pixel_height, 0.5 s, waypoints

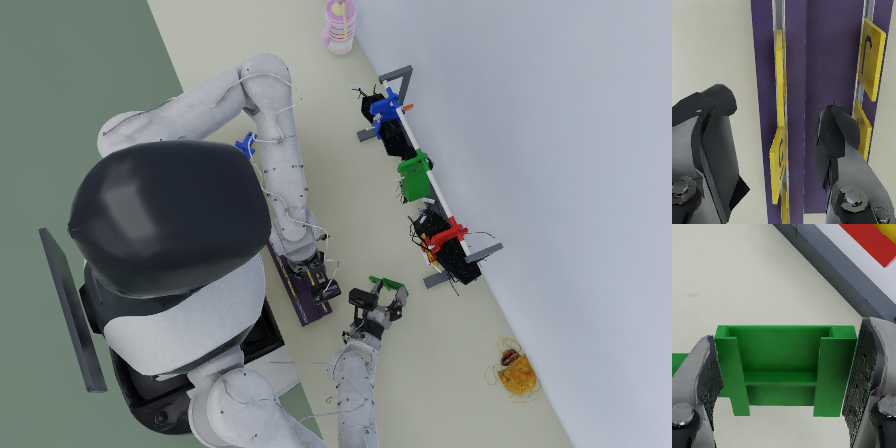R 156 1234 154, 44 14 89, 84 -42 -35, 60. L -61 1212 185, 11 97 -23, -91 0 -41, 33. Camera 1330, 1 97 25, 100 -1 0

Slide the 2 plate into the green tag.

R392286096500500500459 L310275098500500500481
